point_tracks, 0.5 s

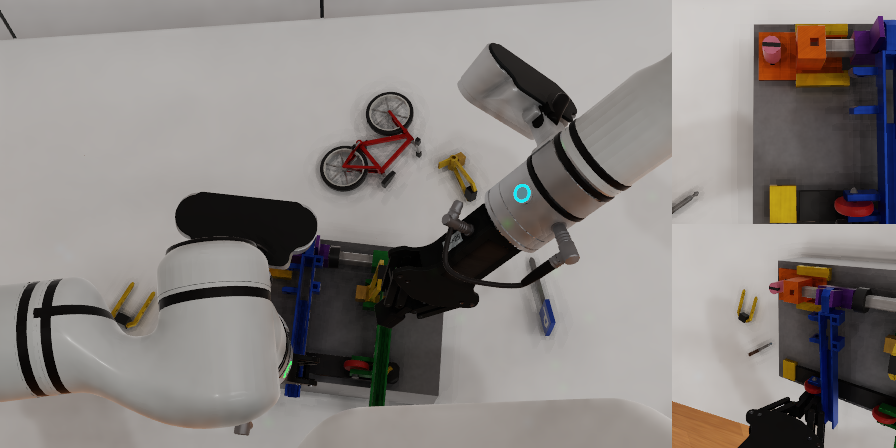R 43 75 620, -62 56 55, 78 33 54, 0. L -60 137 689, 0 27 96, 99 11 -3, 7. Camera 753, 0 -43 -91
0: (493.2, 234.7, 0.554)
1: (378.6, 310.4, 0.615)
2: (396.3, 316.7, 0.626)
10: (258.0, 358.4, 0.573)
11: (285.9, 373.1, 0.688)
12: (256.7, 369.7, 0.689)

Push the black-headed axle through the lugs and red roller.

0: (503.2, 228.4, 0.542)
1: (384.5, 302.3, 0.605)
2: (402.2, 308.4, 0.616)
10: (256.6, 362.5, 0.573)
11: (291.2, 376.2, 0.688)
12: (248.4, 371.3, 0.689)
